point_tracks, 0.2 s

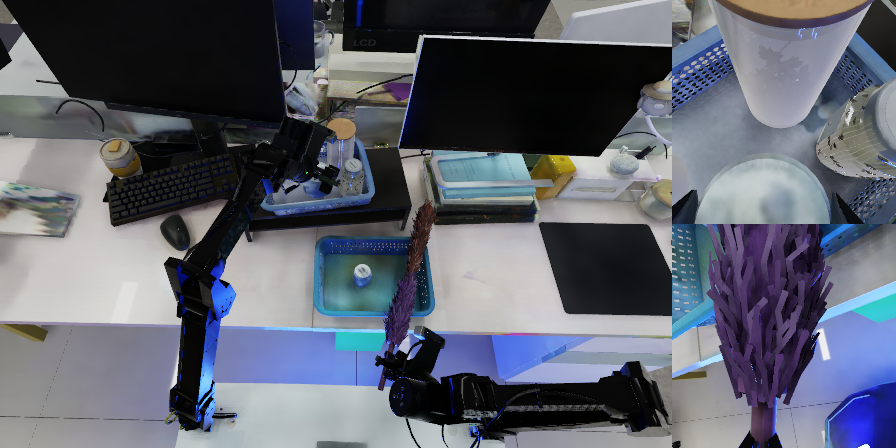R 113 284 855, -39 -20 90, 75 50 43, 3. L -44 -123 936, 32 -6 94, 86 43 -27, 68. Camera 953, 2 -52 -85
0: (421.3, 387.9, 0.746)
1: (385.1, 354.2, 0.850)
2: (392.5, 358.1, 0.860)
10: (295.6, 167.8, 0.822)
11: (333.2, 179.4, 0.924)
12: (301.3, 164.3, 0.948)

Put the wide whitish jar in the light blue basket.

0: (420.3, 388.3, 0.745)
1: (377.3, 352.5, 0.840)
2: (395.7, 362.8, 0.865)
10: (300.1, 170.9, 0.850)
11: (325.4, 177.9, 0.961)
12: (308.0, 171.0, 0.971)
